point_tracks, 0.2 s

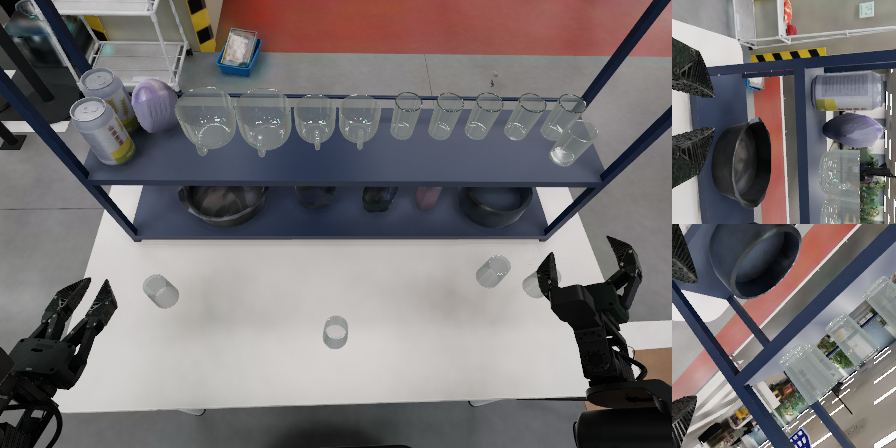R 449 29 732, 20 -75 63, 69 -35 -64, 92. L -404 103 667, 9 -71 70, 99 11 -2, 28. Camera 849, 3 -49 -87
0: (591.3, 295.8, 0.656)
1: (547.1, 248.9, 0.767)
2: (612.0, 229.5, 0.696)
10: (55.4, 350.8, 0.583)
11: (111.2, 286.2, 0.666)
12: (83.2, 283.0, 0.667)

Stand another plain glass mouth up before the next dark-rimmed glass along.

0: (588.8, 317.2, 0.664)
1: (539.7, 267.4, 0.773)
2: (607.9, 262.1, 0.729)
10: (55.4, 350.8, 0.583)
11: (111.6, 286.3, 0.666)
12: (82.8, 283.0, 0.667)
